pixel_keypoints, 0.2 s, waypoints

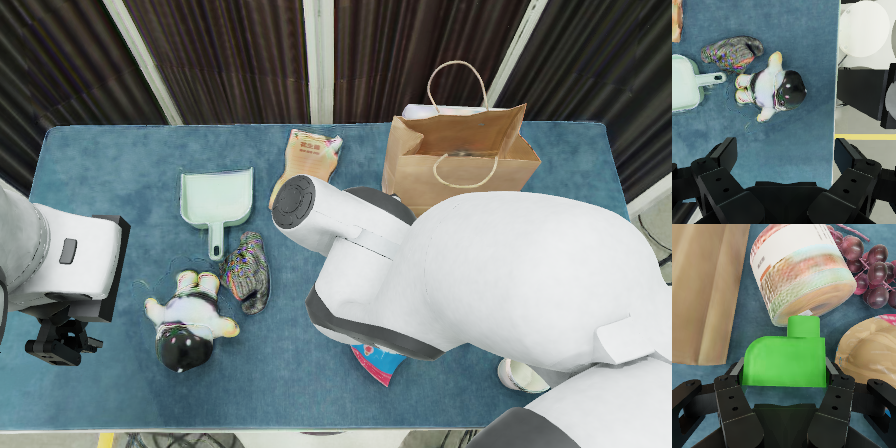R 95 61 859, 45 27 85, 16 92 -37, 59. L -270 91 558, 0 38 93, -3 92 -38, 85. Camera 866, -1 -38 -93

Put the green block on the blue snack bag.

R518523439546533438551566454
